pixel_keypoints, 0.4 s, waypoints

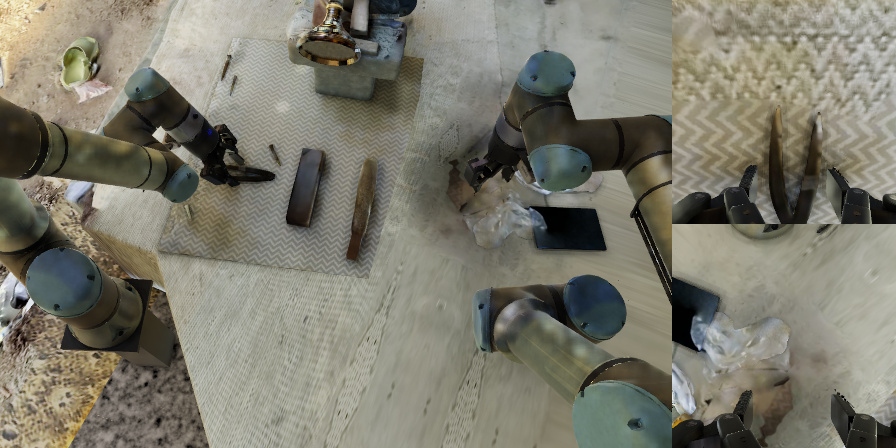R 306 -85 1047, -1 43 90, -92 34 -17, 65. L -235 -125 1255, 44 46 77, 14 -89 44, 59. Camera 1115, 1 -43 -90

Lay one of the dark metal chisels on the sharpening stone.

R672385500673424500634447499 L367365475403388478395435475
